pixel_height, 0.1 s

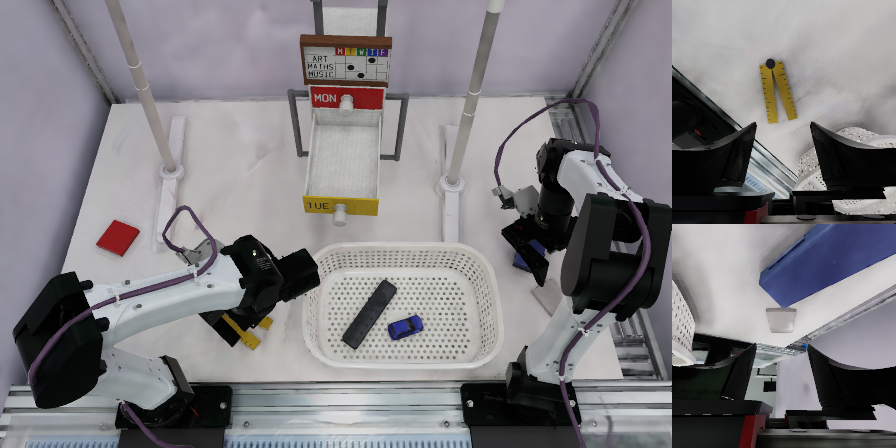R 398 866 412, 11 97 -20, 88 0 48, 80. L -181 855 326, -40 85 35, 64 -1 77, 83. Camera 944, -2 86 51, 100 2 0

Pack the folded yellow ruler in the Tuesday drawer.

R555268079500500500501 L241316060495485498501
